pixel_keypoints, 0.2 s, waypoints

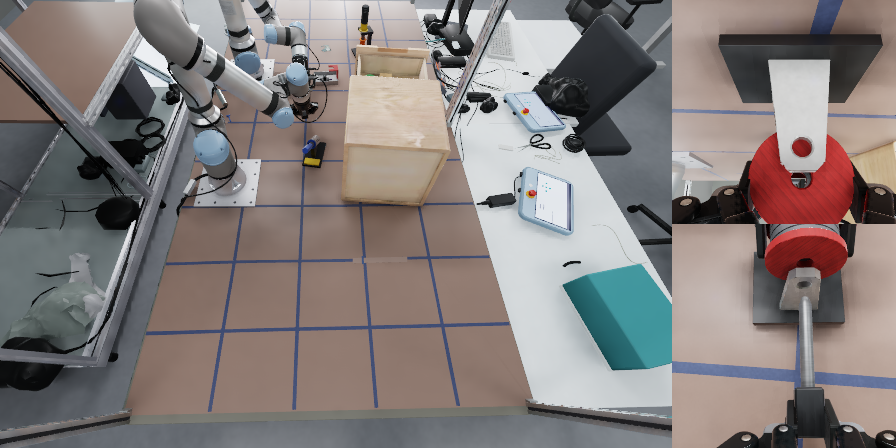R -146 -508 1336, -2 12 99, 99 -10 3, 21. L -159 -622 1386, 9 99 10, 99 -9 7, 60. Camera 996, 2 -48 -88

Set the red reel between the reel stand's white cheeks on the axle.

R467318500467339500471338500 L465276510472314509463314511
